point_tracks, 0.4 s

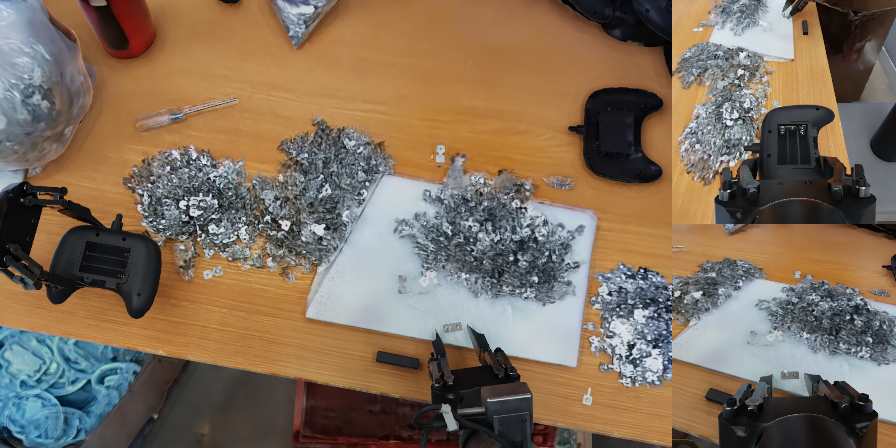R 133 124 1034, -11 -46 88, 99 -14 5, 34. L -269 35 1013, 64 33 70, -17 94 -29, 67. Camera 1038, 0 -30 -95
0: (479.9, 401.2, 0.928)
1: (430.1, 337.8, 1.032)
2: (477.6, 330.6, 1.035)
10: (-5.5, 219.4, 0.929)
11: (82.4, 293.3, 1.000)
12: (101.4, 218.4, 1.026)

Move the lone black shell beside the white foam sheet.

0: (479.7, 401.2, 0.928)
1: (430.2, 337.7, 1.032)
2: (477.2, 330.6, 1.035)
10: (-16.9, 238.1, 0.955)
11: (70.4, 306.0, 1.027)
12: (87.6, 238.5, 1.050)
